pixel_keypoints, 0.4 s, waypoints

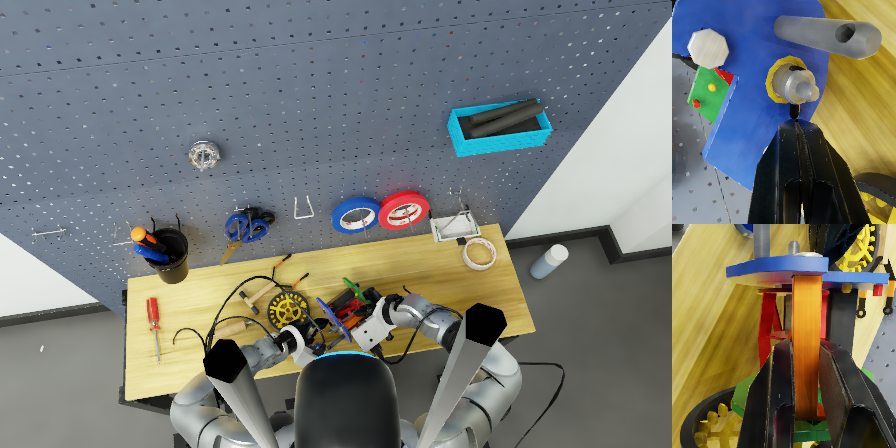R 49 201 1038, -60 22 77, -54 -82 -19, 13. L -25 221 1067, 70 -23 68, -38 69 62, 0. Camera 1128, 1 -43 -90

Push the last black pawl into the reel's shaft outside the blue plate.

R560630499525642498520632501 L450683497489654497493647497
